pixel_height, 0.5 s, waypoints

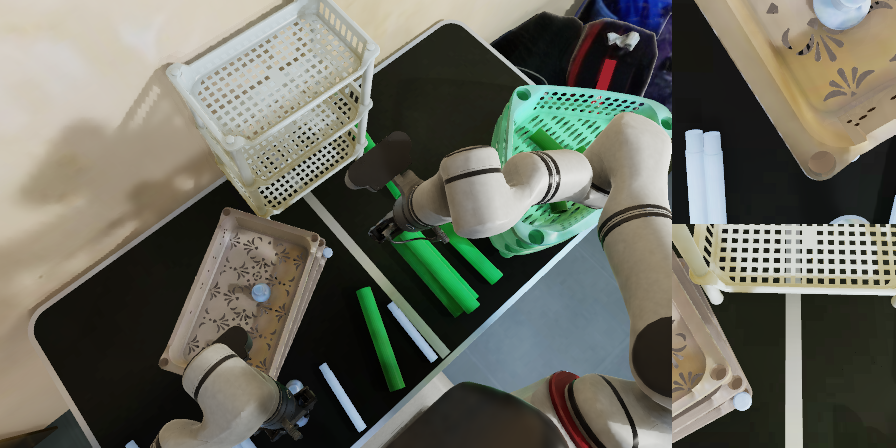R 84 729 250, -18 96 20, 74 -1 67, 33. L -61 791 -61, 15 97 -17, 74 0 67, 17. Camera 908, 0 95 33, 100 0 0

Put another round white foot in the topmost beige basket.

R385224179500500500499 L277386178508501508483
